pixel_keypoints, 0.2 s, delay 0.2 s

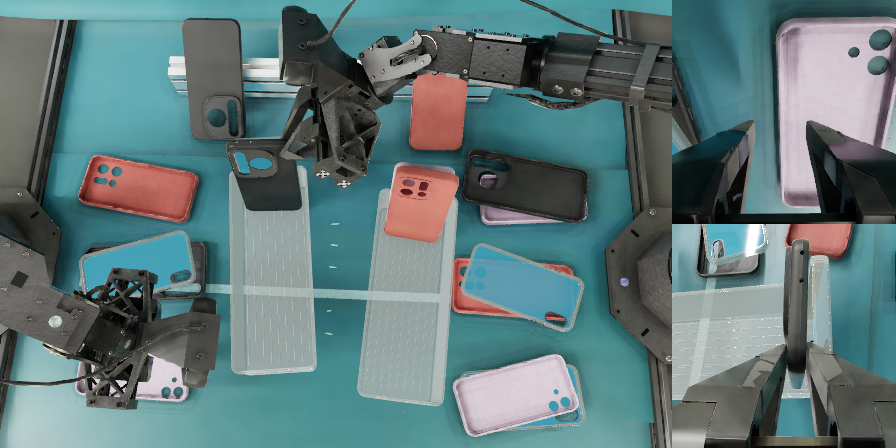R -53 -91 681, -70 36 62, -5 -89 45, 9. L -238 146 740, 1 27 96, -8 96 -27, 28. Camera 790, -2 -28 -96

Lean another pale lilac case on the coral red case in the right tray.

R529305500454393503454372497 L277663521309709517315645518
